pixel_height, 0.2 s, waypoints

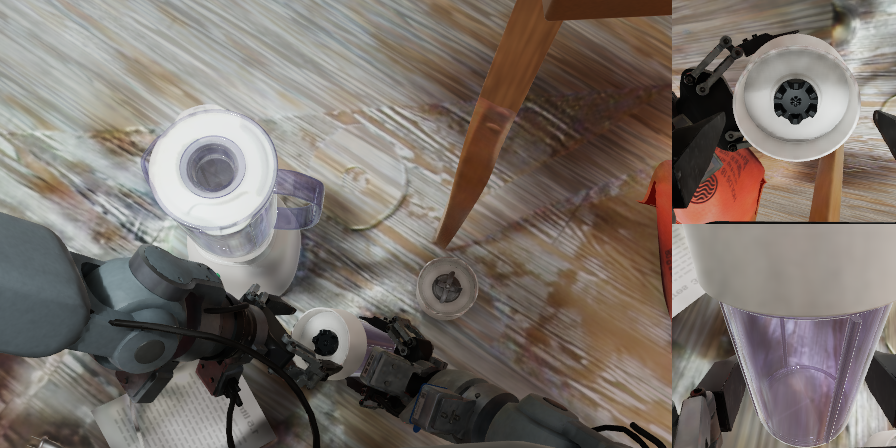R 23 1102 165, -58 67 45, 37 -28 89, 68. L -23 1004 157, 53 85 5, -58 31 75, 92. Camera 1218, 0 96 28, 100 0 0

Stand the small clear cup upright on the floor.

R308343066488487547489 L252344249500499500509
